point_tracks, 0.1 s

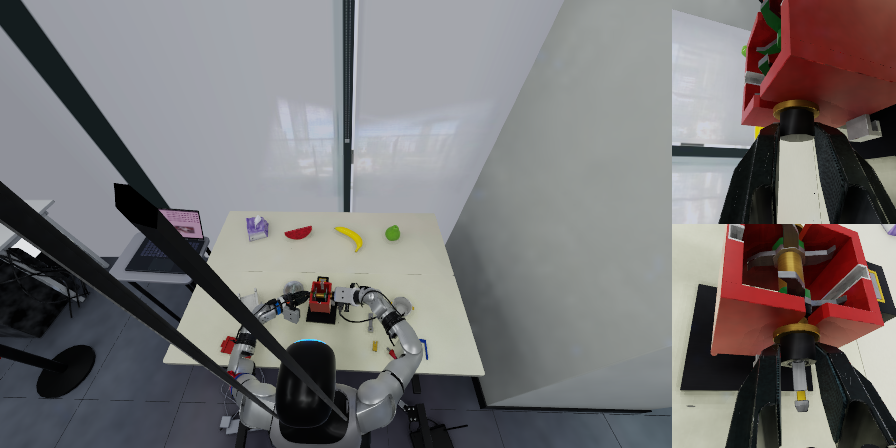R -4 273 955, -76 15 63, 8 -94 33, 19. L -113 270 959, 83 -22 52, -3 90 43, 19. Camera 1005, -3 -67 -74
0: (361.1, 297.4, 0.879)
1: (334.4, 301.8, 0.948)
2: (335.3, 291.1, 0.961)
10: (276.1, 307.8, 0.897)
11: (306.3, 299.2, 0.968)
12: (306.0, 291.3, 0.951)

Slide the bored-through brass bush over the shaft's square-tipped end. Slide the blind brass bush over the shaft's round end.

0: (360.8, 297.4, 0.878)
1: (333.9, 303.4, 0.946)
2: (335.1, 289.1, 0.962)
10: (276.2, 307.9, 0.897)
11: (306.5, 300.7, 0.970)
12: (306.1, 290.0, 0.948)
